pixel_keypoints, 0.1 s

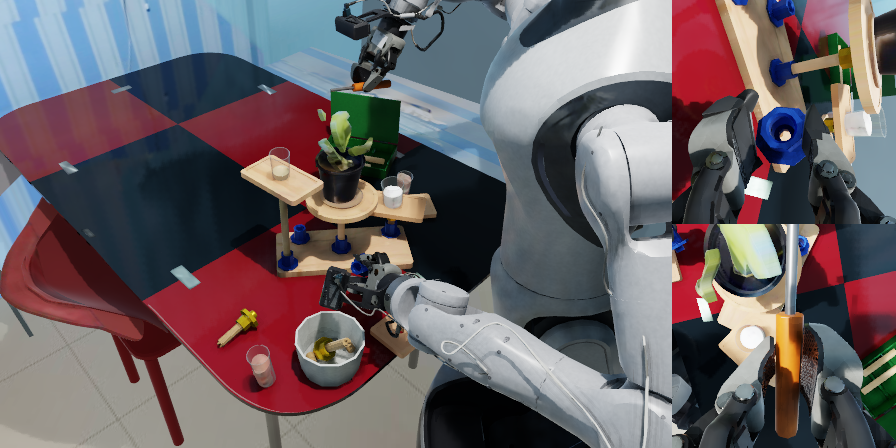R 56 -278 1108, -44 84 32, -52 -53 67, 17. L 40 83 1056, -48 -24 84, 22 -96 -16, 28. Camera 851, 0 -78 -63

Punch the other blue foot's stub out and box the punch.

R556220557529301566526295556 L558585526529547529524561523
